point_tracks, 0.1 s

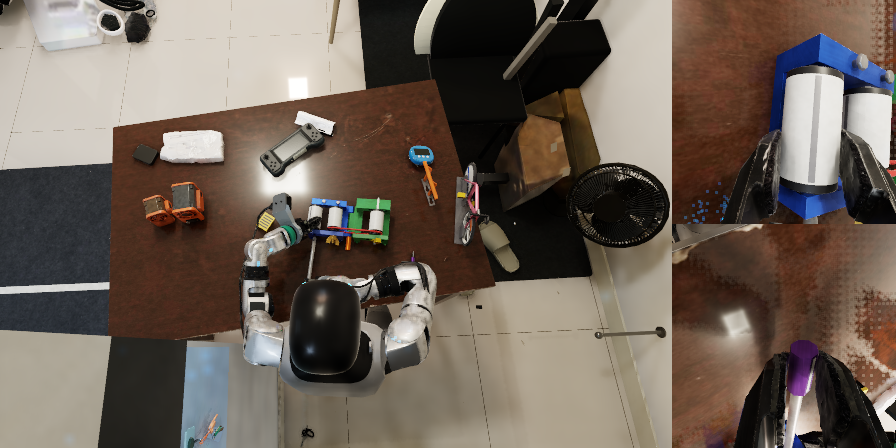R -76 180 1031, -51 15 85, -85 -27 -46, 16. L -67 -8 1096, 55 -33 76, 78 -12 -62, 40. Camera 1078, -1 -31 -95
0: (330.0, 288.7, 0.930)
1: (314.3, 290.1, 1.040)
2: (302.7, 287.7, 1.023)
10: (286.5, 235.9, 1.004)
11: (320.8, 220.0, 1.077)
12: (305.8, 222.5, 1.114)

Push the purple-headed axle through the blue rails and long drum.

0: (329.9, 288.9, 0.928)
1: (311.2, 289.8, 1.033)
2: (304.8, 288.5, 1.024)
10: (287.1, 235.3, 1.002)
11: (316.9, 220.1, 1.086)
12: (311.9, 220.9, 1.098)
